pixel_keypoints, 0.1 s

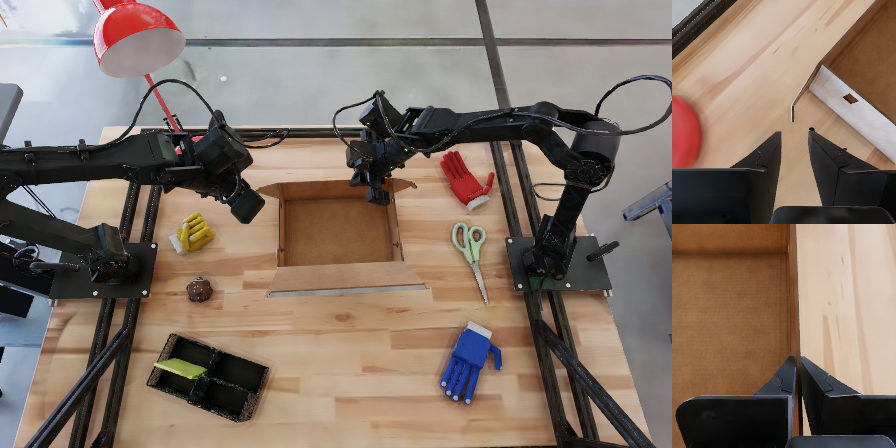R 43 -95 874, -56 36 74, -5 -91 41, 3. L -198 -75 815, 31 6 95, 70 66 -27, 18. Camera 834, 1 -40 -92

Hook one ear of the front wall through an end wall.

R553400500519443502518434498 L379436518416456517407444514
